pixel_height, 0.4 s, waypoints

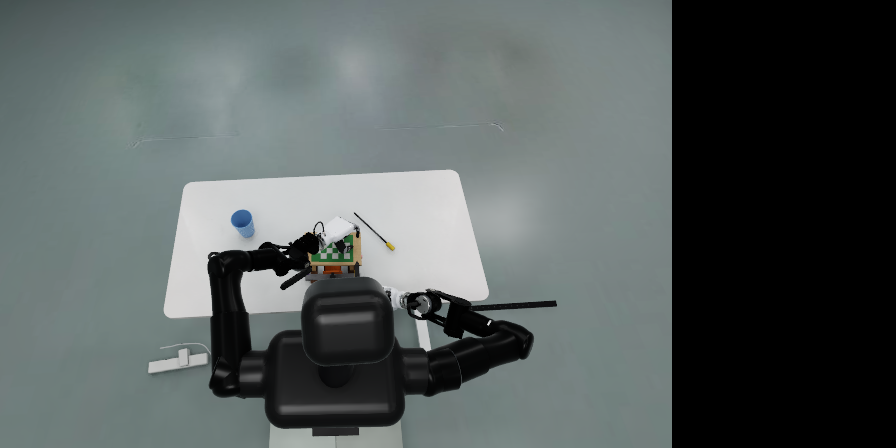R 70 1186 383, -86 -12 50, -1 98 22, 18, tips -45 124 183, -48 165 202, -49 123 148, -68 130 138, -88 137 128. L 62 1149 538, 66 73 -15, 48 -26 84, 31, tips 36 110 189, 39 178 200, 43 125 148, 65 130 140, 85 134 133. Camera 1309, 0 88 47, 100 0 0

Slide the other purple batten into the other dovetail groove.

R358285124500499500482t500500500i500500500 L354243151498500502498t500501500i500500500
